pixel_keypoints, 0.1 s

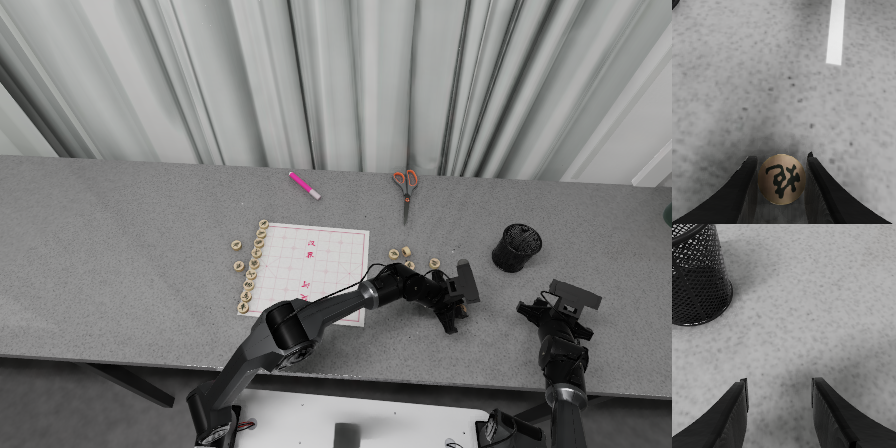R 476 185 877, 33 -20 92, 90 36 -25, 36. L 290 197 913, 68 37 63, 7 82 -57, 25. Camera 905, 0 -57 -82

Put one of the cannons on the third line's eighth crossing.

R721659500699616499721629501 L596605492626635494622612490
